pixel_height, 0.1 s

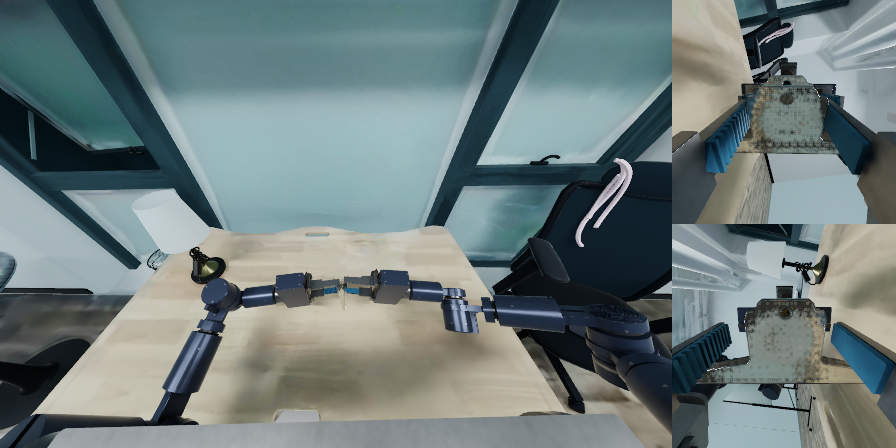R 27 514 303, -100 -1 9, 1 99 17, 79. L -11 518 303, 99 -2 12, 0 -99 -17, 53. Base. Camera 695, -1 66 75, 100 2 0

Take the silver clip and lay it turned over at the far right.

R347286180499500500460 L335286177500500500460 B500500500
